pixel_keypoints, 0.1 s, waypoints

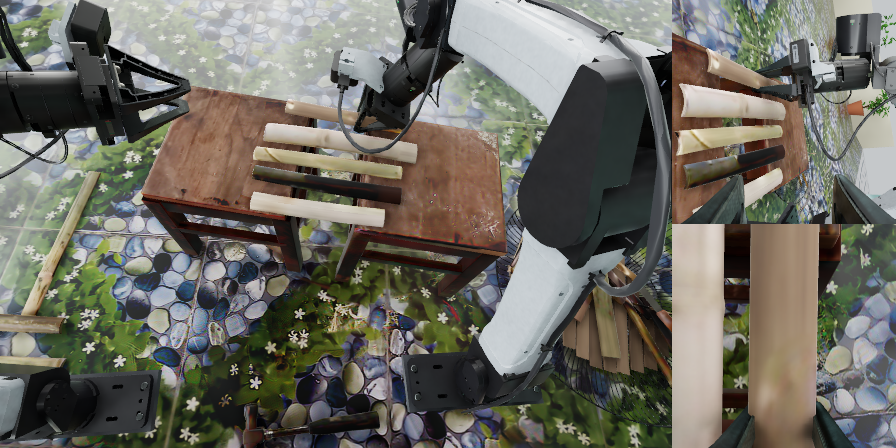R 44 -178 578, -51 27 82, 13 -91 38, 26. L -191 -152 401, 85 -23 48, 44 -21 -87, 44. Camera 714, 6 -39 -92

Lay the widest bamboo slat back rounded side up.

R571284514523362513526339507 L218318503343286496342332506
